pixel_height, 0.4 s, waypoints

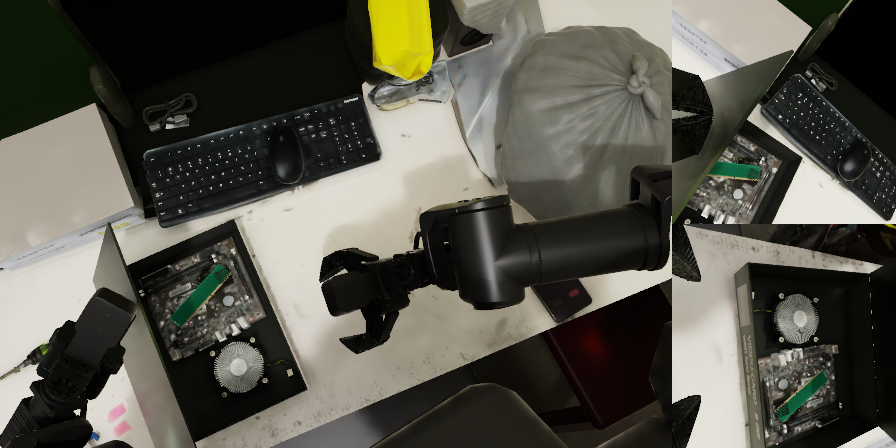R -15 968 67, -55 81 -19, -33 0 94, 95. L -308 839 72, -4 83 56, 83 34 -45, 0. Camera 1117, 0 98 22, 100 0 0

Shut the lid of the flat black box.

R354297155500500499500 L180283211489502495500
